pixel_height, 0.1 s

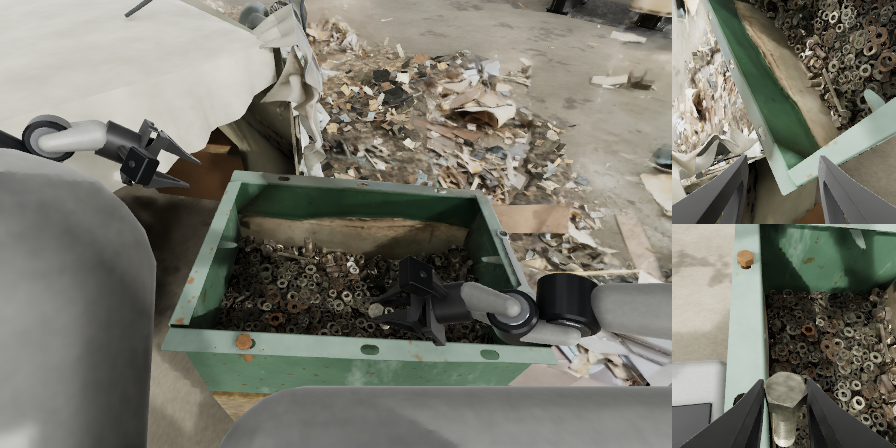R 68 478 267, -85 49 16, 12 -11 99, 26. L -268 364 482, 67 69 26, -50 69 -53, 44. Base. Camera 779, 0 72 69, 100 1 0

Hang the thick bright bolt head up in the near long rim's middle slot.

R377318303498504506474 L188172415500500500499 B500500500
